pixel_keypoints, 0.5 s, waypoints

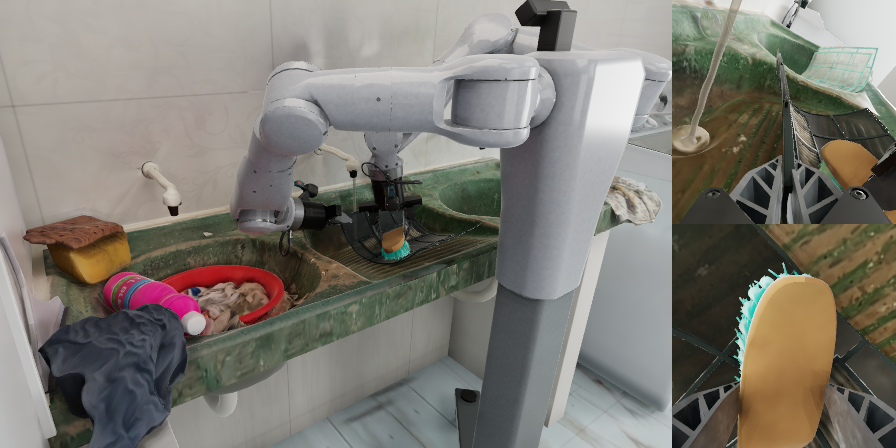R 133 33 1047, 13 92 38, -99 12 5, 48. L 30 -3 1088, 78 10 62, 63 -19 -75, 3. Camera 454, 0 -93 -38

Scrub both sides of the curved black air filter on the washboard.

R567443537577511536563514535 L472490500515497503510500498
